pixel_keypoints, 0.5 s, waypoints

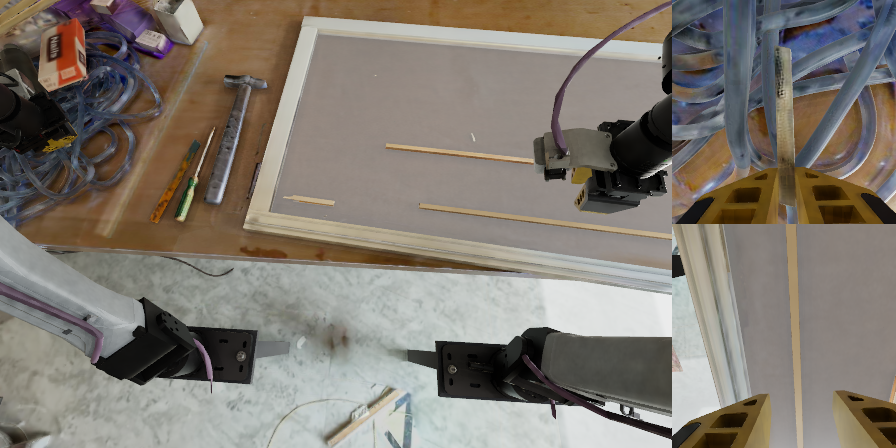R 352 -49 451, 3 36 93, 15 -92 35, 32. L -511 -158 590, -16 11 98, 79 -58 19, 8. Camera 545, -4 -35 -93

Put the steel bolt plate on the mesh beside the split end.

R822372500747473500743426500 L302337410333381425325392425
